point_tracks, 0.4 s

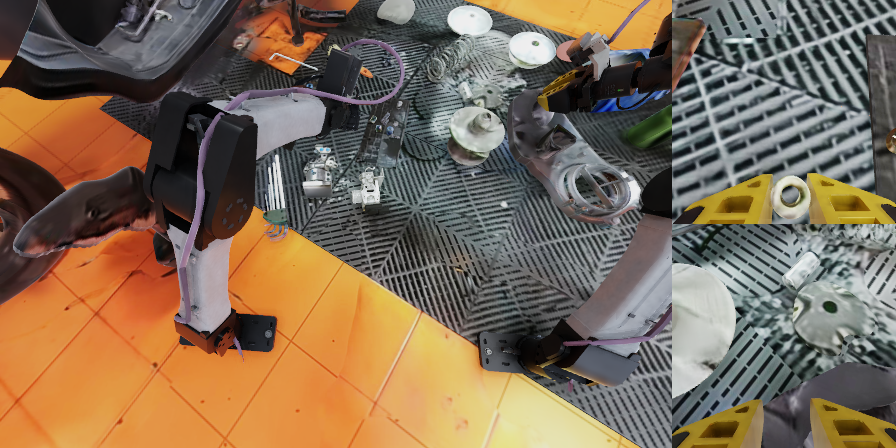R 485 -297 551, -51 -22 83, 63 -75 19, 24. L 18 -290 629, 17 -41 90, 98 17 -10, 17. Camera 565, -3 -31 -95
0: (625.8, 80.3, 0.452)
1: (542.3, 101.1, 0.547)
2: (551.0, 88.8, 0.556)
10: (335.2, 113.4, 0.522)
11: (349.8, 114.4, 0.627)
12: (336.1, 112.7, 0.631)

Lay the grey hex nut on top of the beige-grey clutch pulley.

0: (610.1, 62.1, 0.432)
1: (525.4, 86.6, 0.523)
2: (533.5, 72.9, 0.531)
10: (321.1, 102.3, 0.502)
11: (335.8, 102.4, 0.606)
12: (328.1, 101.4, 0.608)
